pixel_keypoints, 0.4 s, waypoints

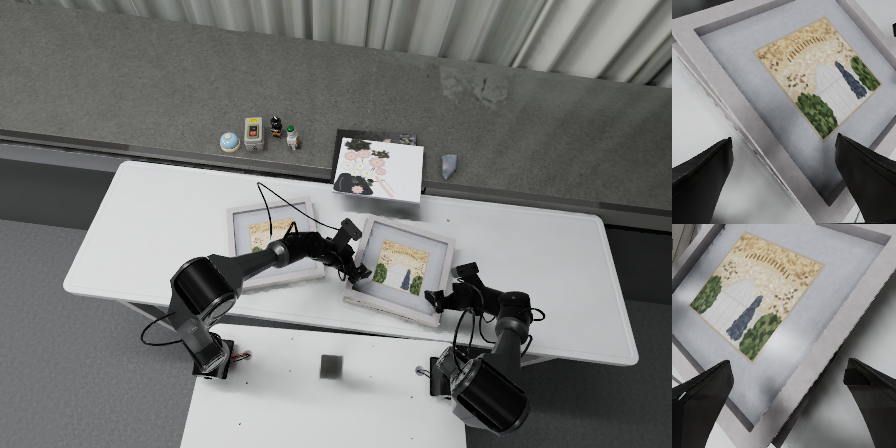R 277 174 941, -41 -6 91, 91 -14 40, 85. L 57 102 972, 58 23 78, 53 62 -58, 85. Camera 1001, 2 -46 -89

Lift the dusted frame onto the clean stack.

R633620526582610523616596524 L498558532533586532513550526
